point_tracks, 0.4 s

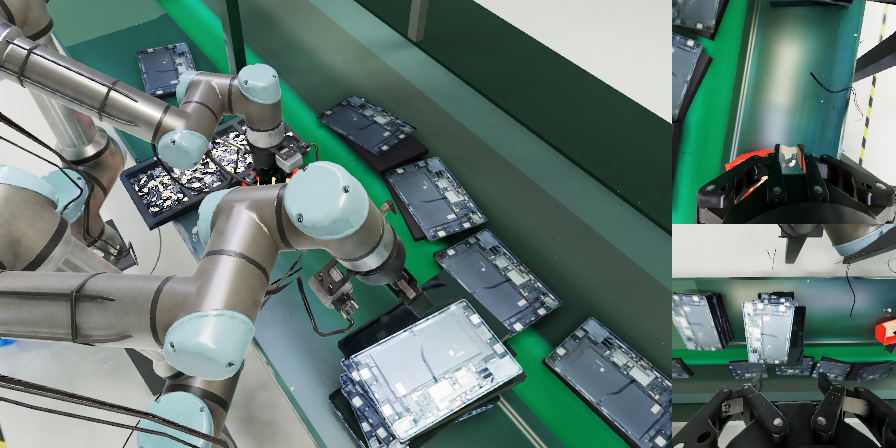R 97 86 821, 36 36 86, -56 -65 51, 87. L -142 -69 1261, 0 64 77, -72 53 -44, 31. Camera 1096, 1 -63 -77
0: (377.8, 256.9, 0.718)
1: (425.3, 308.6, 0.794)
2: (380.1, 257.7, 0.849)
10: (268.8, 155.0, 1.169)
11: (264.7, 199.5, 1.250)
12: (282.2, 188.0, 1.273)

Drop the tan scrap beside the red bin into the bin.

10: (272.5, 150.2, 1.217)
11: (272.7, 189.2, 1.306)
12: (280.5, 186.4, 1.312)
